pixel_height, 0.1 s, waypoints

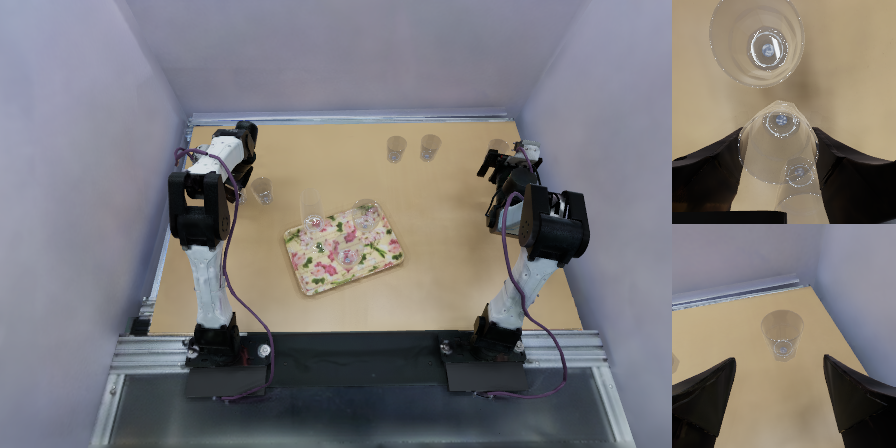R 463 827 658, 25 4 97, 97 0 -25, 83. L -312 889 602, -55 83 12, 24 2 97, 61. Camera 948, -1 88 48, 100 1 0

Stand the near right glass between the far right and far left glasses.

R503159121500500500501 L234191053500500501459
